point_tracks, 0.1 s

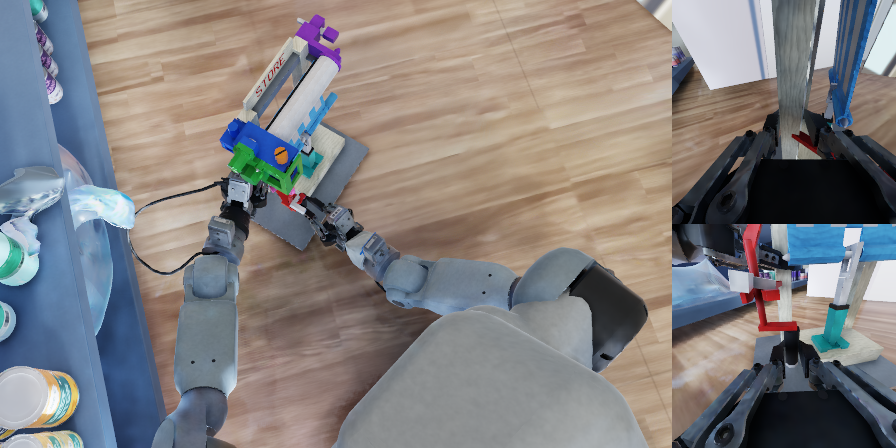R -72 -50 1403, -72 -56 41, 67 -72 21, 19. L -157 -141 1334, 23 -83 50, 97 23 -6, 32. Camera 1433, 0 -27 -96
0: (343.2, 232.2, 1.354)
1: (296.6, 207.2, 1.399)
2: (308.7, 194.5, 1.407)
10: (241.5, 203.0, 1.274)
11: (271.8, 158.0, 1.333)
12: (247.2, 152.2, 1.336)

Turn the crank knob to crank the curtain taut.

0: (338.5, 229.6, 1.354)
1: (295.0, 201.6, 1.401)
2: (301.3, 195.0, 1.405)
10: (241.5, 203.0, 1.274)
11: (264.2, 156.2, 1.334)
12: (254.8, 154.0, 1.335)
